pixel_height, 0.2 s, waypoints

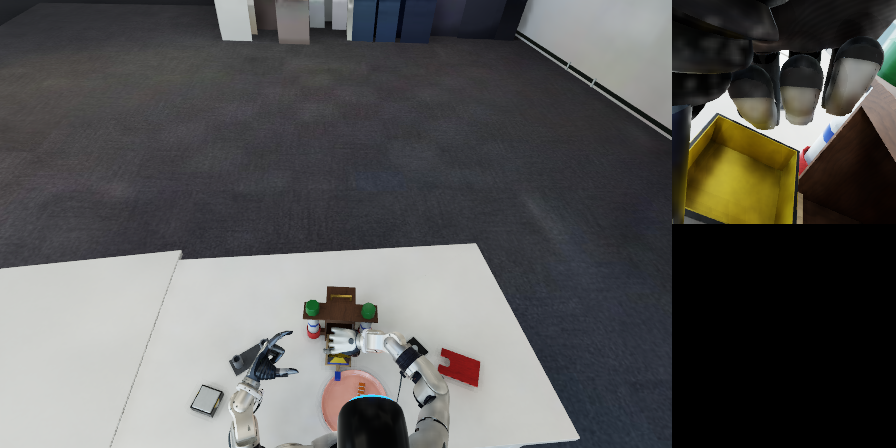R 41 1037 460, 3 95 32, 100 -2 -6, 74, tips -22 -50 126, -21 -145 122, -1 -82 78, 13 -84 73, 29 -89 66. L -85 865 372, 96 -24 16, -21 -20 96, 74, tips 12 42 135, 11 137 134, 20 80 82, 32 83 75, 44 86 63. Camera 1125, 2 73 68, 100 -3 0

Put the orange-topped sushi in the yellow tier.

R341348113499501503502t500500500i500500500m500500500 L293353260500500500503t500501500i500499500r500500500
